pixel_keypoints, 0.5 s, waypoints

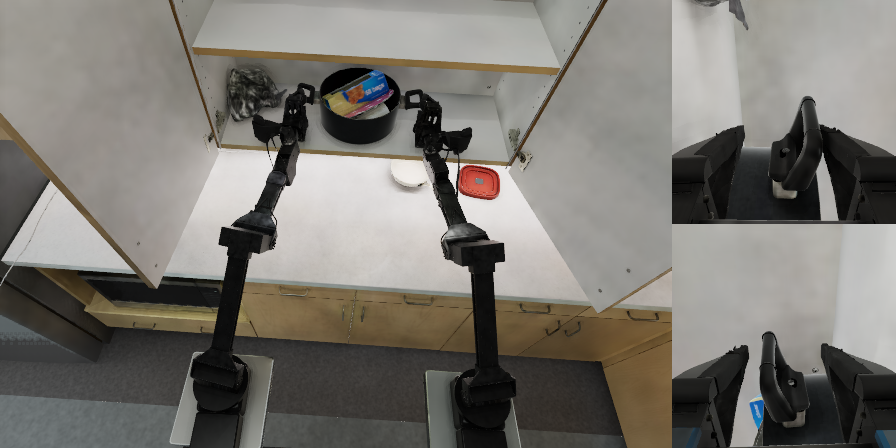R 259 -353 1148, 5 -82 57, -5 57 82, 56. L -102 -374 1165, 5 -81 59, 0 -59 -81, 57. Camera 1183, 2 -55 -83

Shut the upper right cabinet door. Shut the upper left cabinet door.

R596397450596335450590366454 L459369460463307455465343465
